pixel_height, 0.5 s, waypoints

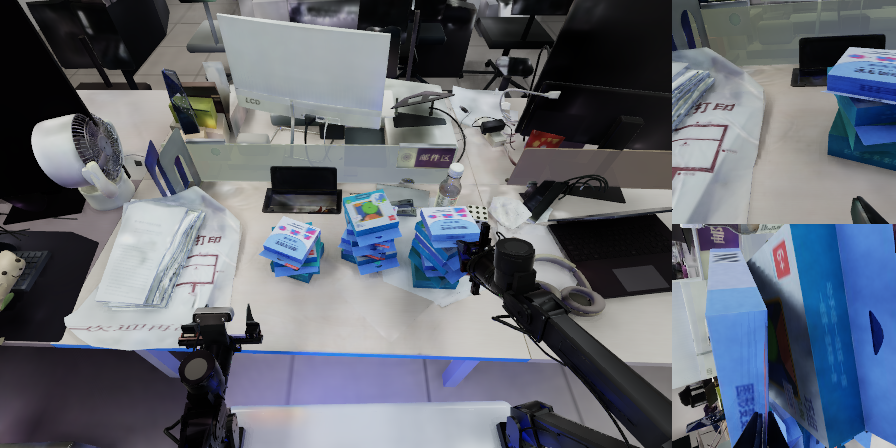R 274 646 465, -21 43 88, 1 90 -44, 2. L -255 716 340, -6 15 99, 100 7 5, 88. Camera 858, -1 77 63, 100 2 0

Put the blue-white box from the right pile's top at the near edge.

R473227297521508501498
